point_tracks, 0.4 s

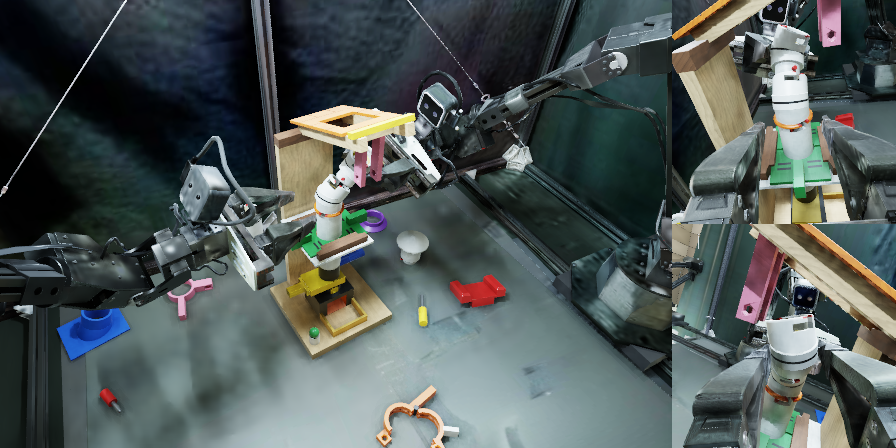R 31 -78 624, -59 25 -76, -64 -73 26, 36. L -50 -18 608, 82 -38 42, 56 63 -53, 46. Camera 633, 1 -74 -67
0: (401.7, 153.9, 0.715)
1: (372.2, 180.4, 0.616)
2: (345.3, 151.7, 0.631)
10: (213.0, 246.9, 0.557)
11: (311.7, 226.1, 0.590)
12: (285.5, 195.0, 0.625)

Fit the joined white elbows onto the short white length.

0: (399.2, 153.3, 0.712)
1: (361.9, 170.3, 0.616)
2: (352.3, 159.8, 0.621)
10: (213.0, 247.1, 0.558)
11: (311.9, 226.4, 0.590)
12: (285.4, 195.0, 0.626)
